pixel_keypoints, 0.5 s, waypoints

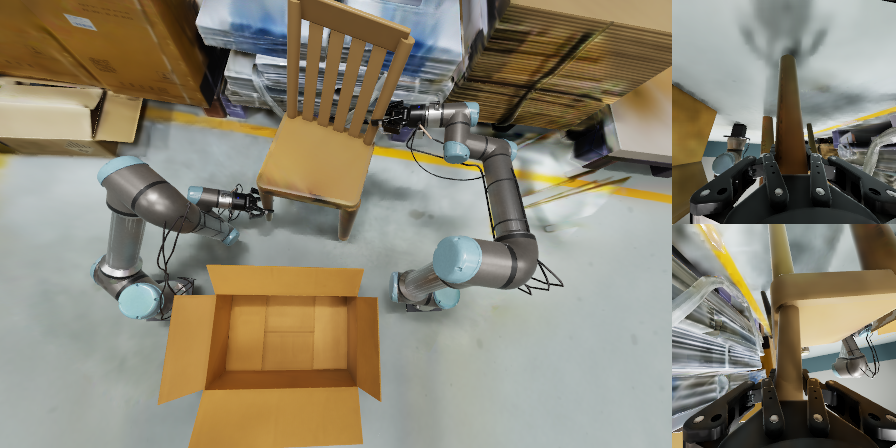R 137 -372 943, -96 -8 28, -20 88 -43, 43. L -284 -80 1183, 88 10 47, -5 -95 30, 45. Camera 1330, 11 -26 -96

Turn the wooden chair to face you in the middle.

R570324510536328496536334514 L411475497439472494439480504
